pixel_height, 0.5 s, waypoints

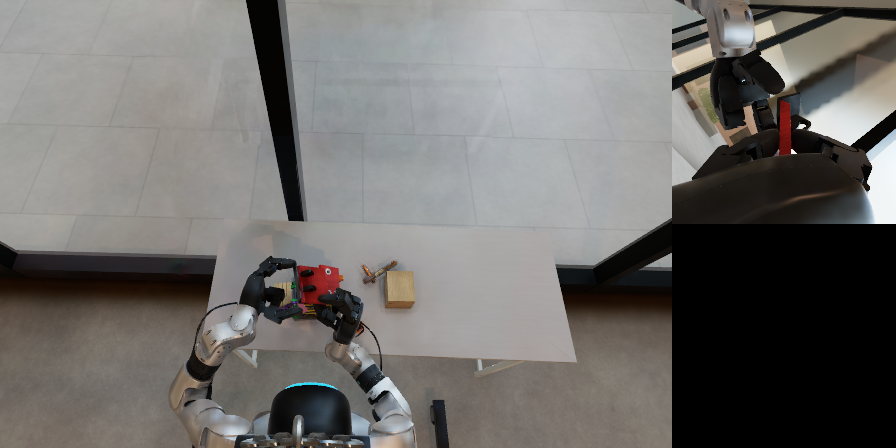R -24 851 249, -81 -46 38, 55 -82 18, 9, tips -19 82 125, -19 96 121, -51 43 53. L -74 827 276, 98 -10 19, -19 6 98, 92, tips 23 22 126, 24 125 126, 47 33 51. Camera 1110, 1 89 45, 100 -2 0

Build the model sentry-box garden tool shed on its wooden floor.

R319299259500500500491i500500500m500500500 L306281284498500502505t500501500i500499500
